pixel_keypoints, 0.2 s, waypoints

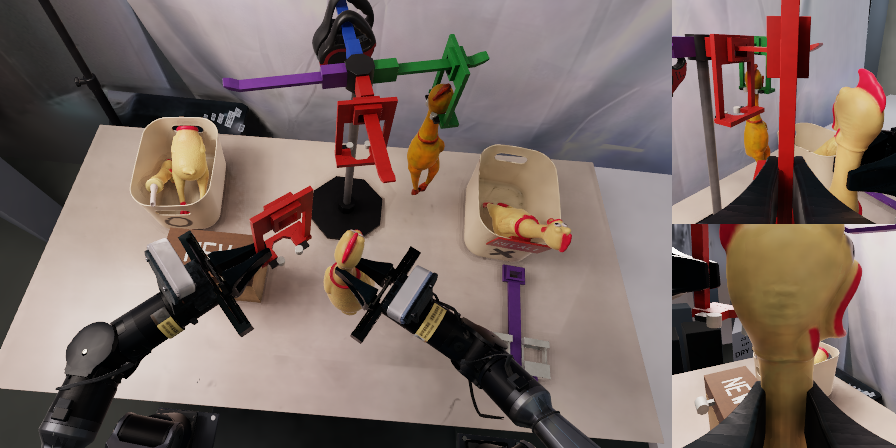R 19 66 604, -82 -53 24, 58 -73 37, 19. L -107 40 547, 80 -53 27, 60 73 -34, 8. Camera 902, 2 -44 -90

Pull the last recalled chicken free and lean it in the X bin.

R602636474532565484541551472 L331643478418575480410559475
